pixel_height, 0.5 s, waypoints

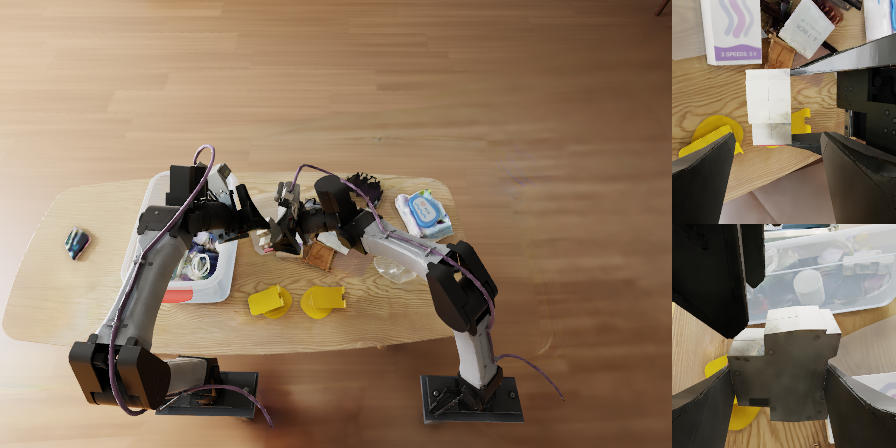R -145 777 452, -96 28 2, 6 13 99, 61. L -186 726 445, 47 70 54, 83 -56 0, 64. Camera 961, 0 85 53, 100 0 0

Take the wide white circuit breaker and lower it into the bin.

R275236184500500500459 L263228203495499501499
